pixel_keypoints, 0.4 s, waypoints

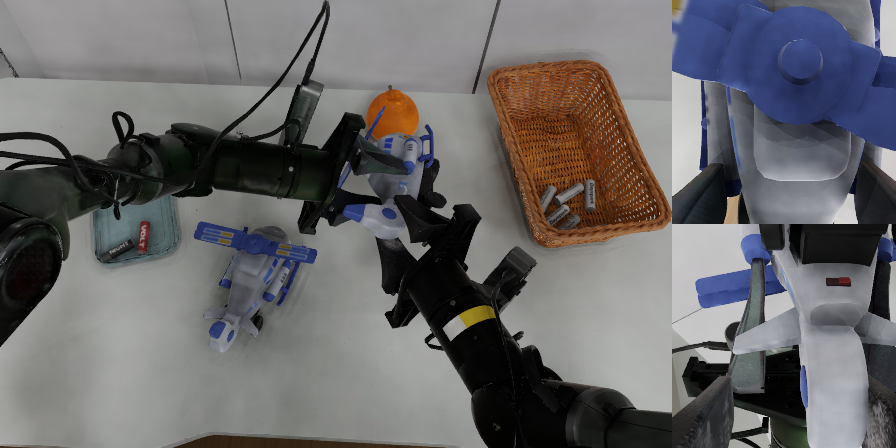R 64 -4 619, -41 -71 57, -34 70 63, 45. L 57 -45 684, 92 11 39, 34 -71 -61, 55. Camera 761, 0 -48 -88

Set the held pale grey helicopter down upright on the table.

R619631502574462503548532507 L451418491555423506544457470
